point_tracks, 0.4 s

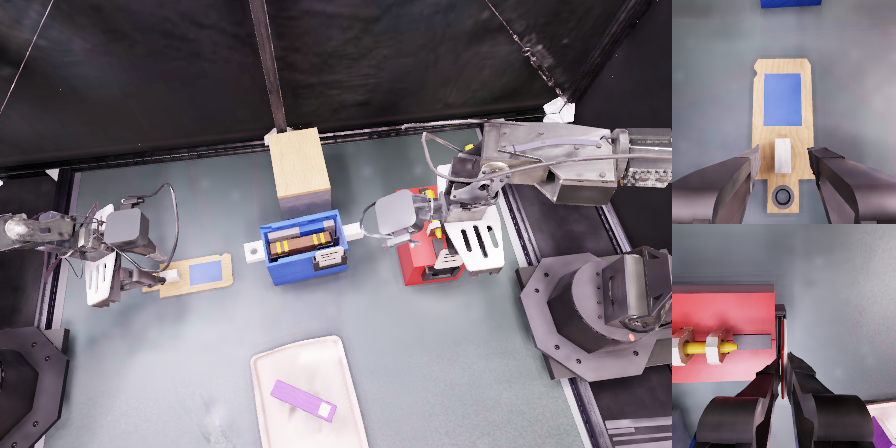R 171 36 612, 3 49 87, 13 86 -48, 3. L -293 73 712, 50 30 81, 17 89 -43, 33. Camera 732, 0 -44 -90
0: (477.4, 204.9, 0.507)
1: (453.7, 241.8, 0.618)
2: (458.1, 256.5, 0.606)
10: (88.8, 250.4, 0.615)
11: (159.1, 283.2, 0.701)
12: (159.2, 253.7, 0.724)

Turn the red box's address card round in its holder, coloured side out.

0: (478.4, 201.8, 0.501)
1: (456.7, 240.8, 0.610)
2: (452.2, 252.4, 0.602)
10: (88.9, 250.2, 0.615)
11: (159.2, 283.1, 0.701)
12: (159.3, 253.5, 0.724)
